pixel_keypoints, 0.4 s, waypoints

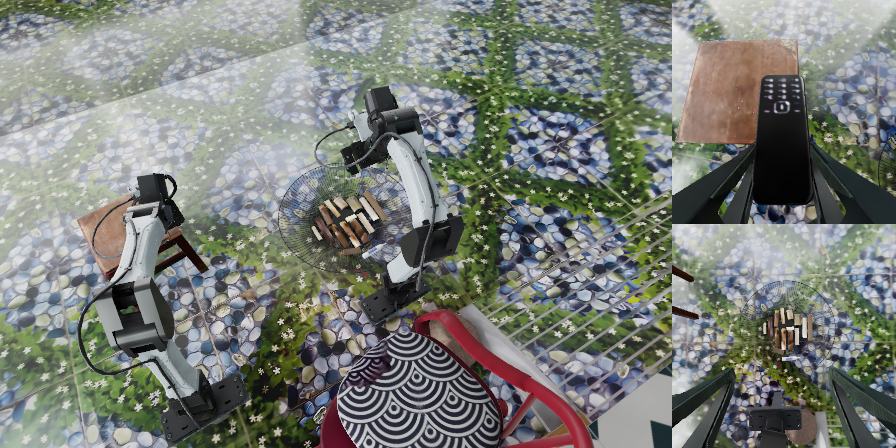R 74 -168 979, -23 14 96, 87 -41 27, 98. L -485 -8 1037, -41 5 91, 78 -50 38, 50. Camera 1205, 0 -53 -85

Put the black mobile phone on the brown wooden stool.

R544381500 L277510512292497507270513512
